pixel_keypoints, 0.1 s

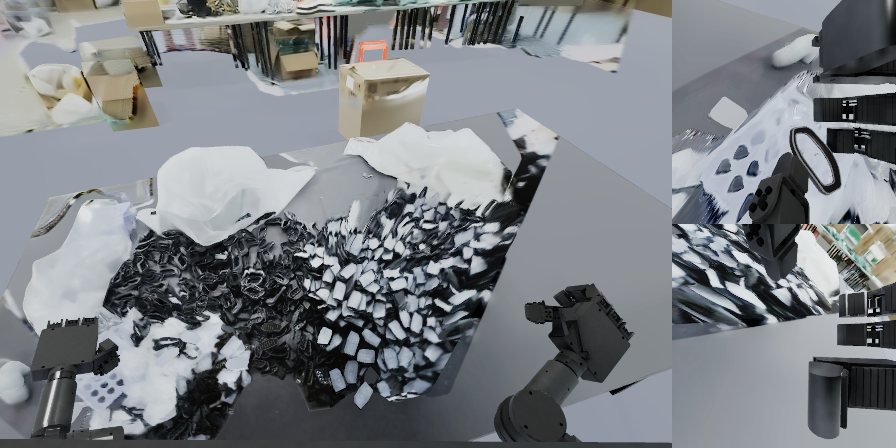R 456 184 685, -15 -1 99, -99 6 -15, 57, tips -59 -58 142, -74 -124 140, -50 -142 138, -6 -90 64. L -582 319 757, -15 77 62, -77 -48 42, 25, tips -56 88 123, -61 127 121, -30 129 117, -11 105 32. Base. Camera 831, 0 -71 -70

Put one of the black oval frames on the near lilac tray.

R766655500728625501694630499t500500500i500501500m500501500r500500500 L219675481236712478244727484t499499501i500500500m500500500r500500500
